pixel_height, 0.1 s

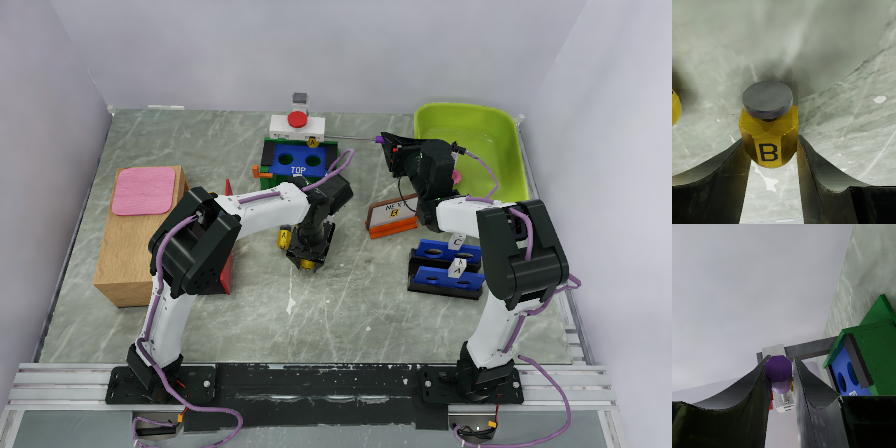R 145 766 679, -20 21 96, -1 98 -22, 16. L -30 930 442, 3 100 9, 96 0 -28, 35. Camera 946, 3 86 51, 100 -4 0

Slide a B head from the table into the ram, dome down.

R388139179500500500493 L307260040503500499465
